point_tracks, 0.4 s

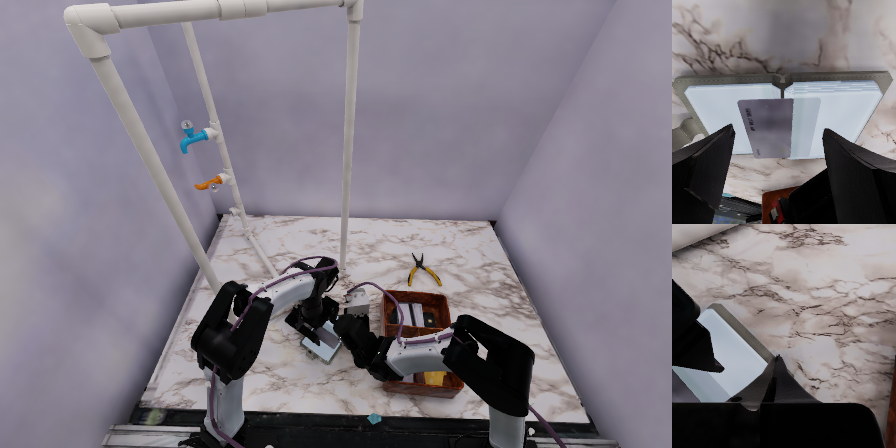R 42 287 851, -16 -31 94, 98 -12 12, 0. L -37 313 833, 0 70 72, 57 -59 57, 68. Camera 834, 1 -71 -71
0: (359.5, 348.7, 0.739)
1: (346.9, 320.3, 0.850)
2: (353.4, 319.2, 0.852)
10: (321.7, 311.1, 0.747)
11: (331.9, 318.8, 0.858)
12: (314.1, 342.9, 0.808)

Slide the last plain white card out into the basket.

0: (362.2, 353.7, 0.743)
1: (349.9, 327.5, 0.857)
2: (356.3, 326.1, 0.859)
10: (321.8, 309.1, 0.737)
11: (332.5, 316.6, 0.849)
12: (314.3, 341.0, 0.800)
